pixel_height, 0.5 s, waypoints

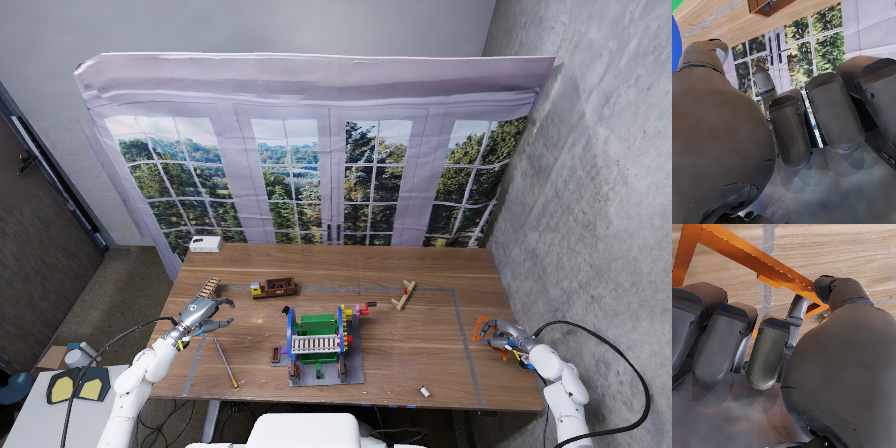R 489 1159 576, -49 87 4, -51 -25 -82, 10, tips -67 -152 222, -66 -169 224, -35 -148 128, -15 -150 123, 1 -156 117. L -374 1076 631, 46 81 37, -4 -40 91, 30, tips -58 151 220, -57 190 221, -27 155 120, -5 155 118, 13 161 109. Camera 1312, -1 71 70, 100 1 0

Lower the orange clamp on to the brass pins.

R464327158496498512490m500500500 L231313235500500500499i500500500m500500500l500500500
